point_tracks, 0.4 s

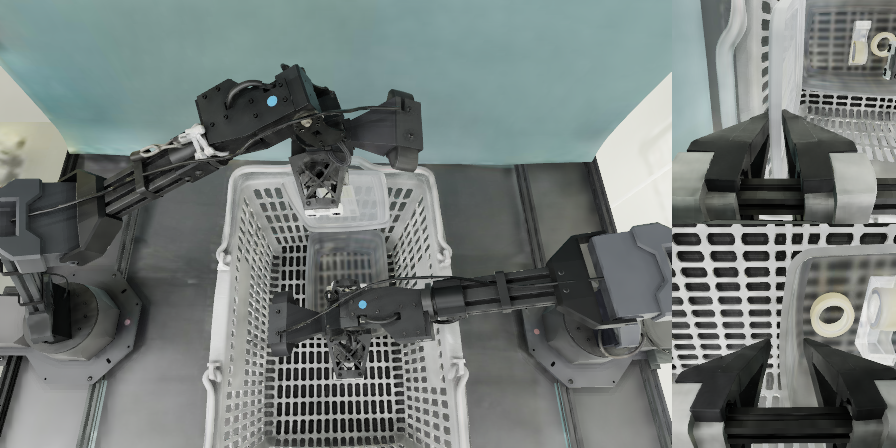R 16 196 736, -3 40 92, -2 -92 40, 21. L -8 -68 596, 13 24 96, 3 97 -24, 4. Camera 840, 2 -40 -92
0: (349.8, 323.9, 0.626)
1: (345.8, 348.7, 0.728)
2: (345.0, 324.6, 0.744)
10: (314.8, 139.5, 0.481)
11: (330.4, 184.3, 0.593)
12: (330.1, 168.2, 0.599)

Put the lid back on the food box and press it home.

0: (349.9, 325.0, 0.636)
1: (347.6, 346.7, 0.739)
2: (347.2, 327.9, 0.752)
10: (314.8, 139.4, 0.481)
11: (330.5, 182.8, 0.594)
12: (330.2, 169.5, 0.599)
